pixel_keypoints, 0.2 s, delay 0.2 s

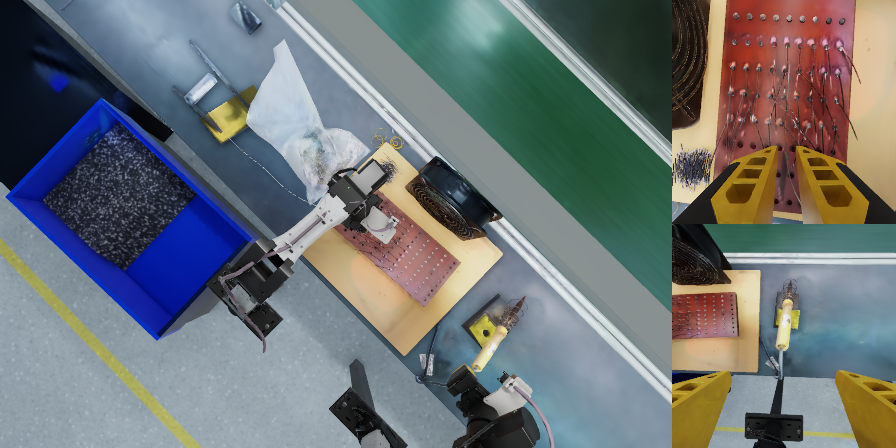R 308 341 1100, 30 -29 91, 73 68 -2, 94. L 85 -5 1333, 34 32 88, -60 80 -6, 15. Camera 1415, 0 -6 -100

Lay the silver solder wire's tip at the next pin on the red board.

R645801500 L522476509527502514534489514
